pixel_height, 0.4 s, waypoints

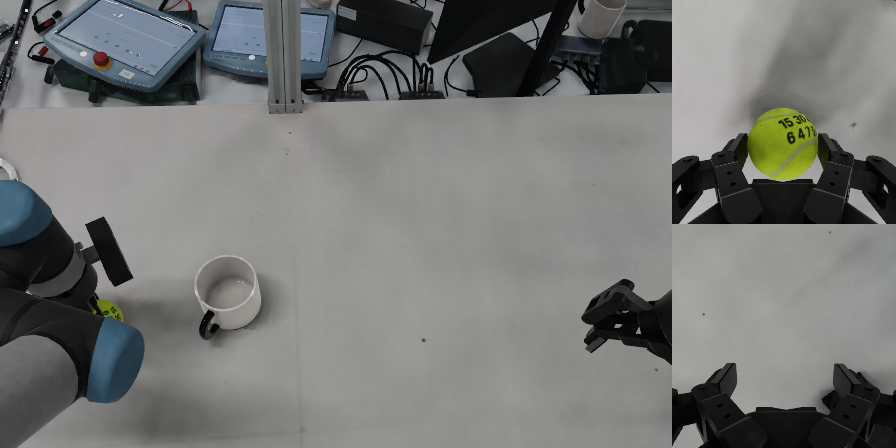R 315 523 153, 0 100 -3, 78 -2 -62, 85. L -328 770 298, 0 100 -1, 52 0 -86, 61. Camera 823, 3 86 52, 100 -3 0

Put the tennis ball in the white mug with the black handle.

R638371300 L094293127500500500460
